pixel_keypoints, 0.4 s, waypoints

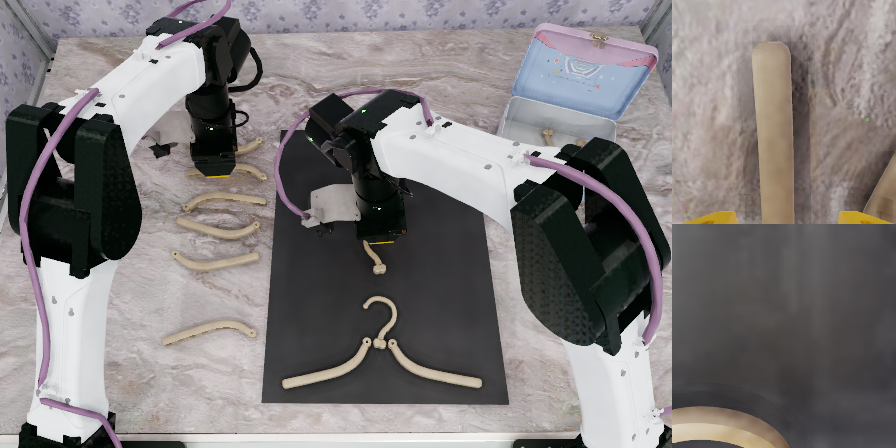R 66 6 737, 11 43 90, -4 -90 43, 7. L -193 -105 806, -13 43 89, -16 -90 41, 31. Camera 704, -2 -44 -90

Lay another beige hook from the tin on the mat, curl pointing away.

R539458535546528527545511524 L379348529383398524385439520
